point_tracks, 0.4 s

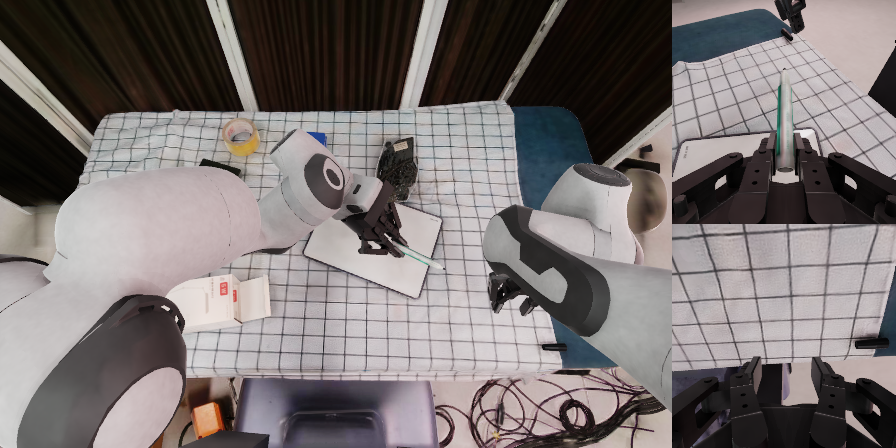R 348 164 728, -3 71 71, 99 9 -4, 45. L 132 49 780, 68 59 44, -47 81 -35, 14. Camera 857, -1 -40 -92
0: (536.8, 269.1, 0.643)
1: (494.8, 304.9, 0.729)
2: (528.2, 308.2, 0.726)
10: (361.3, 213.4, 0.727)
11: (394.8, 253.8, 0.774)
12: (401.4, 240.5, 0.786)

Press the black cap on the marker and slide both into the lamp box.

0: (531.8, 283.4, 0.663)
1: (517.9, 330.5, 0.729)
2: (541.4, 312.4, 0.743)
10: (361.3, 213.3, 0.727)
11: (396.0, 251.1, 0.776)
12: (400.0, 243.2, 0.783)
